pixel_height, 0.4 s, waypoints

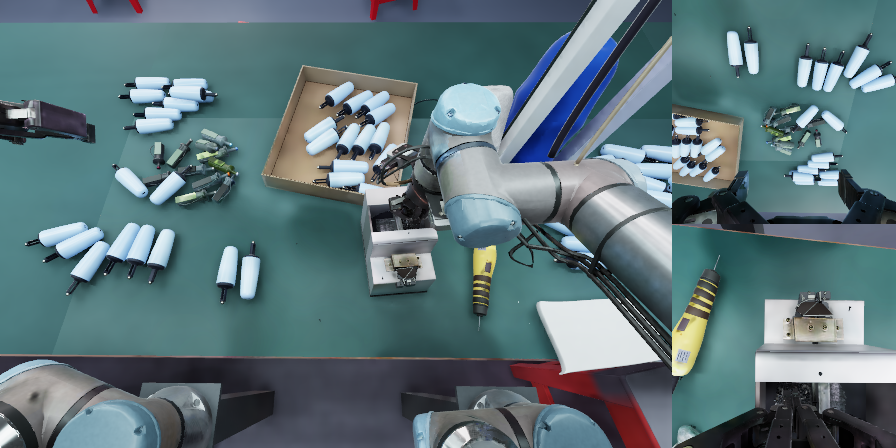R 157 618 302, -1 100 0, -100 -1 -8, 2. L -367 344 294, 2 88 48, -100 2 2, 88. Camera 757, -1 90 43, 100 1 0

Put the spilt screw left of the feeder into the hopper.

R415218146500500500515
